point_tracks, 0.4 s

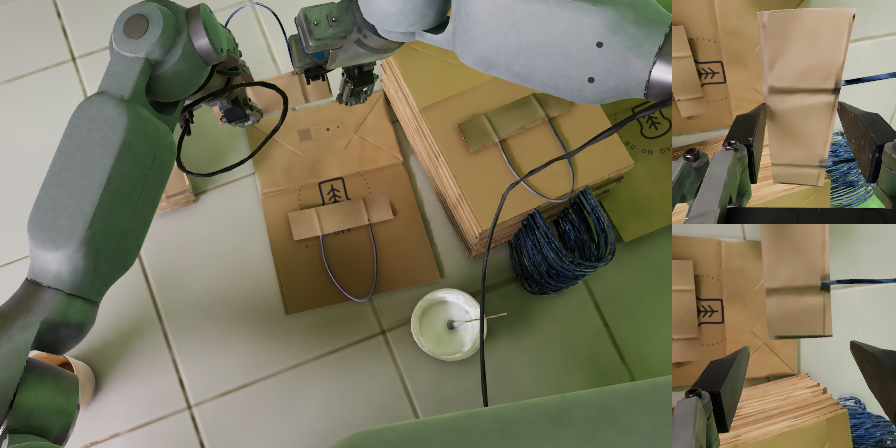R -5 -197 1051, -24 11 97, -27 -96 4, 68. L -109 -169 1064, 21 0 98, -28 -96 6, 47. Camera 1201, 0 -26 -96
0: (356.7, 45.3, 0.935)
1: (341.7, 106.4, 1.049)
2: (323.4, 43.0, 1.052)
10: (223.3, 81.7, 0.947)
11: (247.5, 73.7, 1.066)
12: (261.2, 121.3, 1.062)

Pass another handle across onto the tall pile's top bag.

0: (350.7, 45.5, 0.936)
1: (334.9, 107.1, 1.049)
2: (316.7, 42.8, 1.053)
10: (231.1, 76.7, 0.947)
11: (255.9, 73.9, 1.066)
12: (266.8, 112.5, 1.063)
